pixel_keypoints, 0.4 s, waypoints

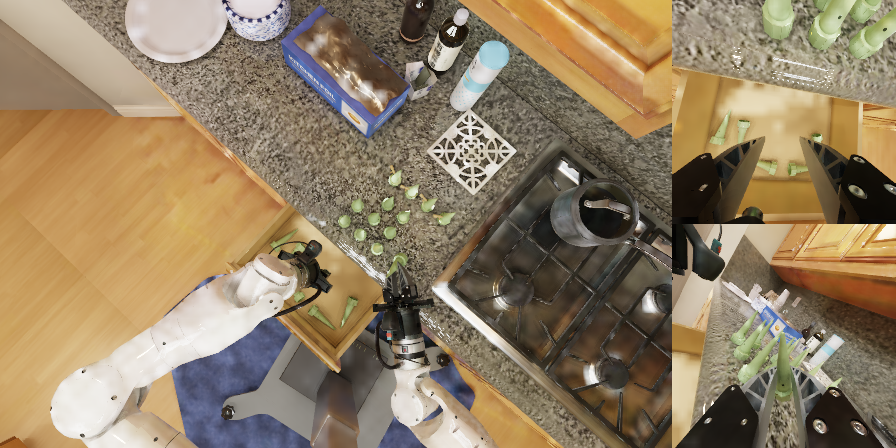R 141 101 874, -14 -98 17, 78 -21 -59, 16. L -49 110 959, 30 0 95, 80 54 -25, 44. Camera 952, 0 -14 -99

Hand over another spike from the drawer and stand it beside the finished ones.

R580611462577534481586534499 L450565577473562576458542565
